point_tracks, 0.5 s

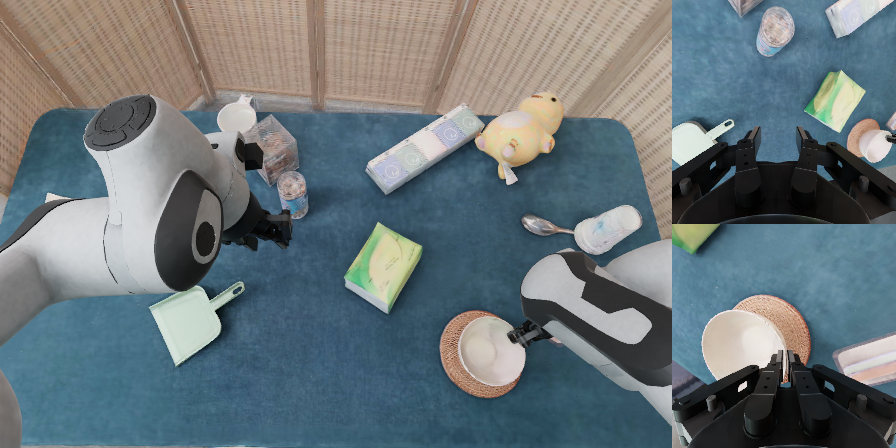R 326 197 754, -25 46 85, 85 -33 42, 5. L -109 27 664, 24 36 90, 97 -8 -23, 43. Camera 838, 1 -37 -93
0: (567.2, 315.7, 0.652)
1: (514.4, 337.6, 0.749)
2: (523.8, 331.4, 0.759)
10: (230.8, 211.7, 0.556)
11: (285.3, 239.6, 0.657)
12: (247.9, 242.5, 0.671)

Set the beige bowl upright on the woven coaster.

0: (563.7, 313.5, 0.666)
1: (514.2, 335.4, 0.763)
2: (521.7, 330.3, 0.772)
10: (231.1, 211.6, 0.557)
11: (285.5, 239.6, 0.658)
12: (248.1, 242.5, 0.672)
